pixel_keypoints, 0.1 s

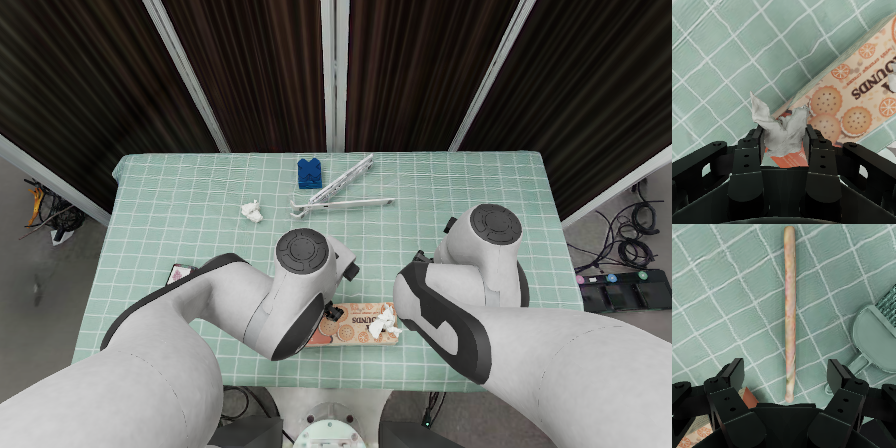R 220 130 796, 1 40 92, 86 46 -21, 74. L -42 168 773, 0 41 91, 76 60 -27, 33. Camera 881, 0 -40 -92

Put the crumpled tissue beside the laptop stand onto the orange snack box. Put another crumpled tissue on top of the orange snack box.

R618558513584568510622597513 L491613484501642487484620485
